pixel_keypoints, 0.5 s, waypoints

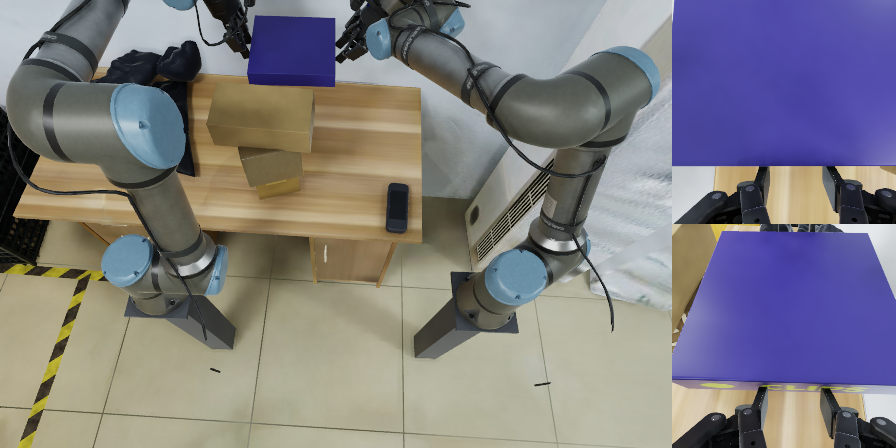R 10 -458 1082, -65 33 68, 0 -90 44, 51. L -233 -464 1069, 25 42 88, 1 90 -43, 50. Camera 1065, 2 -44 -90

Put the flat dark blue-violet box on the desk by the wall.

R535213531503268530503243527 L395192536415266531418234533
